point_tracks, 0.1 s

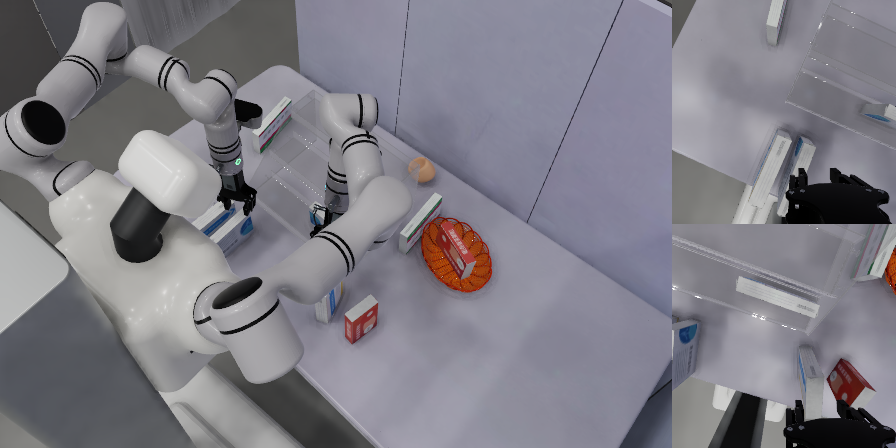R -9 70 1314, -11 77 63, 92 32 -22, 47. L -202 -35 1419, 0 56 83, 94 28 -19, 37. Camera 1315, -1 -53 -85
0: (338.6, 211.6, 1.239)
1: (315.0, 255.1, 1.322)
2: (347.7, 266.9, 1.307)
10: (229.8, 170.2, 1.319)
11: (250.1, 210.5, 1.413)
12: (224.6, 202.8, 1.424)

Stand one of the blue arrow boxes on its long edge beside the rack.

0: (338.7, 211.6, 1.239)
1: (315.0, 255.0, 1.322)
2: (347.7, 266.9, 1.307)
10: (216.8, 169.5, 1.322)
11: (235.2, 211.9, 1.414)
12: (211.8, 200.6, 1.428)
